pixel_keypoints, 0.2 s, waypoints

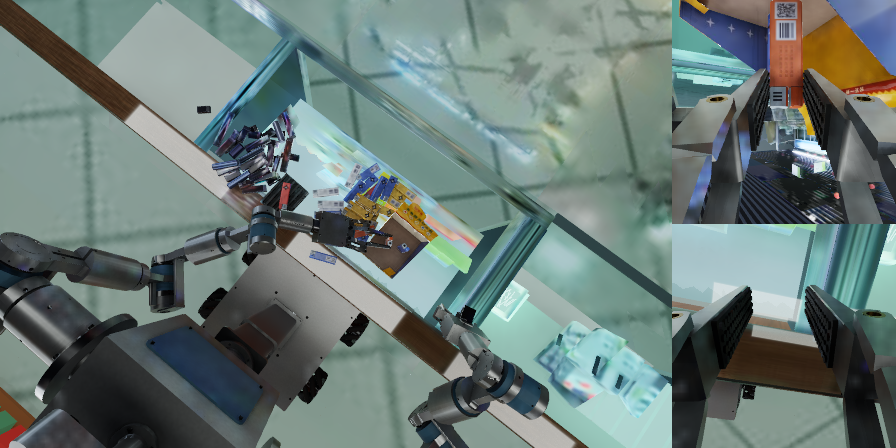R 298 233 956, 13 -2 99, 89 43 -11, 38. L 140 48 1030, 88 19 43, 15 -98 12, 24. Camera 1125, 0 -13 -99

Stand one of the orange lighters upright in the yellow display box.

R622654500602624500624641500 L515515516552517515551535516
